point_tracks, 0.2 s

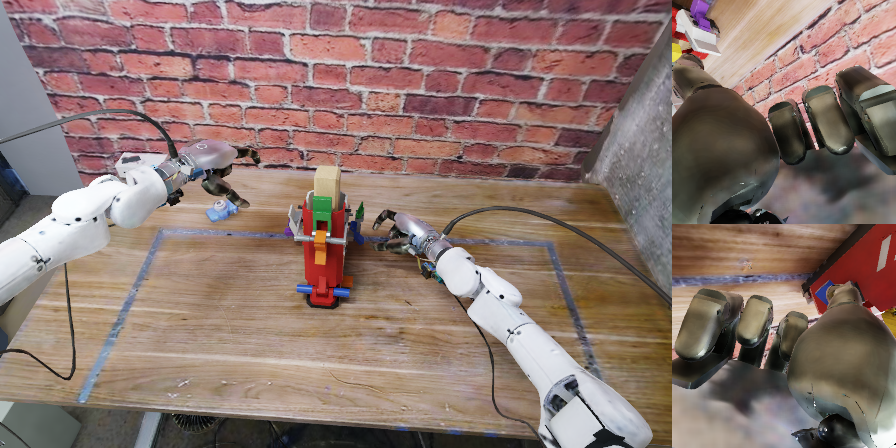R 96 32 1059, -74 23 63, -24 78 -57, 38, tips -2 -137 247, -1 -185 249, 12 -136 156, 36 -137 150, 50 -146 133. L -198 -87 949, 31 41 86, 14 -91 38, 93, tips -54 120 230, -54 228 225, -16 150 130, 6 152 125, 21 163 111. Camera 880, 0 -68 -74
0: (417.8, 225.9, 0.984)
1: (377.5, 227.8, 1.076)
2: (373.0, 246.9, 1.043)
3: (-0.002, -0.137, 0.247)
4: (-0.001, -0.185, 0.249)
5: (0.012, -0.136, 0.156)
6: (0.036, -0.137, 0.150)
7: (0.050, -0.146, 0.133)
10: (215.2, 153.9, 0.847)
11: (251.1, 161.9, 0.971)
12: (239.5, 207.4, 0.928)
13: (-0.054, 0.120, 0.230)
14: (-0.054, 0.228, 0.225)
15: (-0.016, 0.150, 0.130)
16: (0.006, 0.152, 0.125)
17: (0.021, 0.163, 0.111)

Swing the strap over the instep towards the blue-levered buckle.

0: (417.4, 225.7, 0.984)
1: (377.1, 227.3, 1.076)
2: (372.6, 246.9, 1.042)
10: (214.6, 158.9, 0.889)
11: (249.3, 168.6, 1.014)
12: (243.4, 211.3, 0.958)
